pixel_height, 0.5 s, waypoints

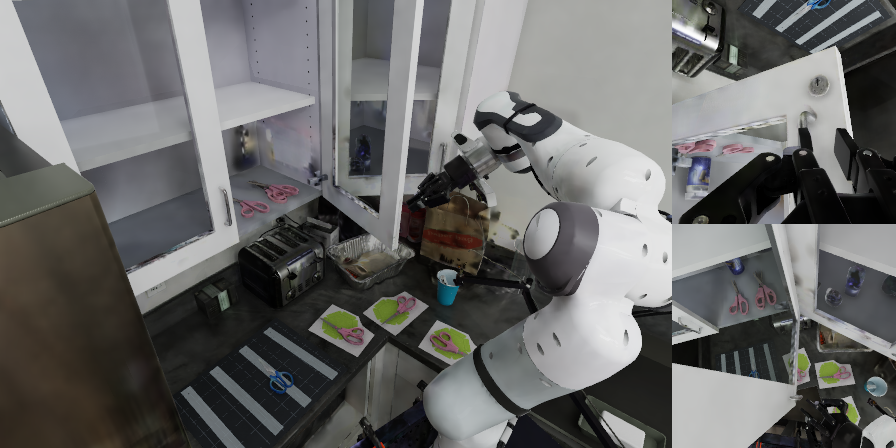R 199 492 860, -77 64 -4, 3 -4 -100, 24. Camera 1067, 0 54 84, 100 0 0

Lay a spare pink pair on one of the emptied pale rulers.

R422217579489553436499
